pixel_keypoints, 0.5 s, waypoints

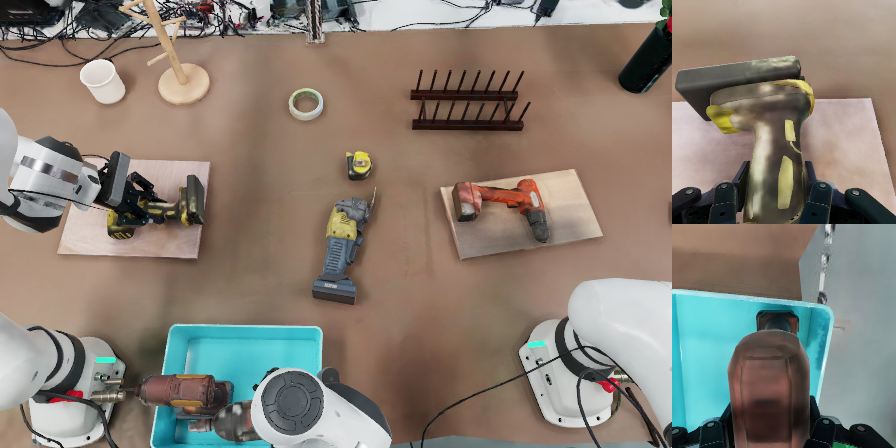R -113 347 829, -18 43 88, 10 90 -42, 57. L -436 -31 1151, 63 33 70, -3 91 -41, 47. Camera 1072, -1 -42 -91

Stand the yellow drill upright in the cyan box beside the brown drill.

R443783499437747504439834494 L279454500324489507327475493
